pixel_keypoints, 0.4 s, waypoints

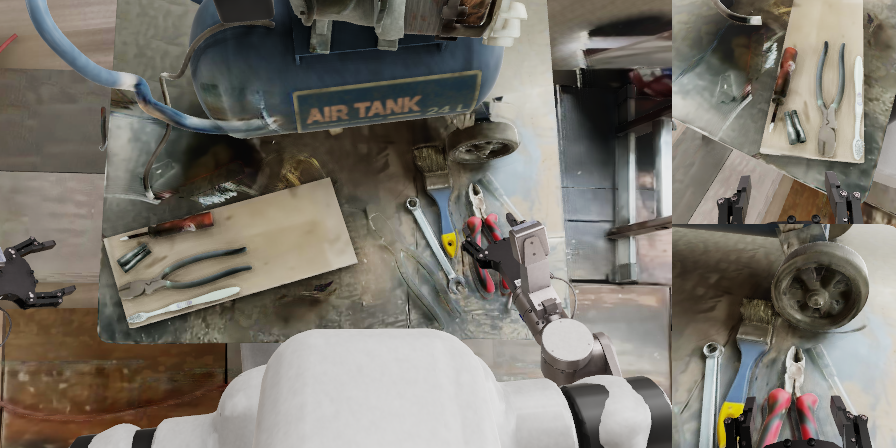R 254 6 1079, -26 -67 70, 95 -32 6, 70. L -422 67 980, 63 -19 75, 47 87 -16, 70. Camera 1100, 0 -18 -98

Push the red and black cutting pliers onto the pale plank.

R681583518624519517673493517 L143598500235607499210526500
